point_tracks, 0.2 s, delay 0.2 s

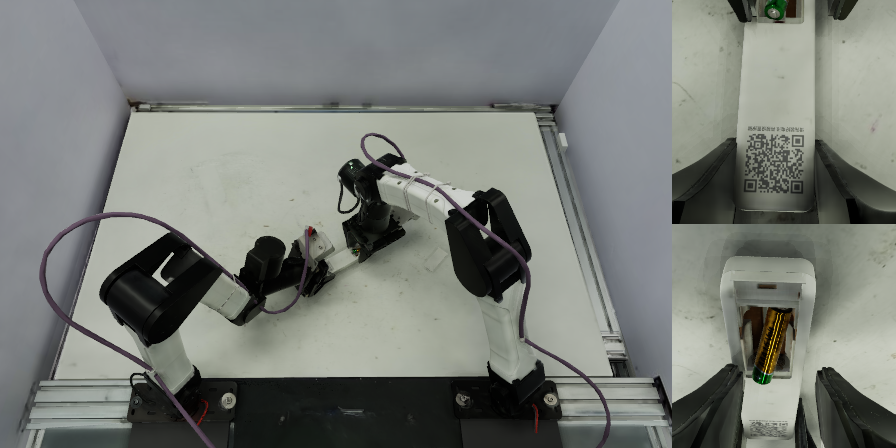R 51 58 1022, 1 52 86, 53 72 -44, 34. L -22 98 1018, 78 -21 59, 53 72 -44, 37. Camera 945, -1 -51 -86
0: (361.0, 221.7, 0.919)
1: (352.2, 241.1, 1.034)
2: (365.8, 259.4, 1.010)
10: (279.8, 284.4, 0.947)
11: (333.0, 278.5, 1.006)
12: (319.5, 258.8, 1.031)

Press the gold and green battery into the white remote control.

0: (361.0, 221.7, 0.919)
1: (355.3, 245.2, 1.028)
2: (362.6, 255.1, 1.016)
10: (279.8, 284.4, 0.947)
11: (328.6, 272.0, 1.014)
12: (323.8, 265.0, 1.023)
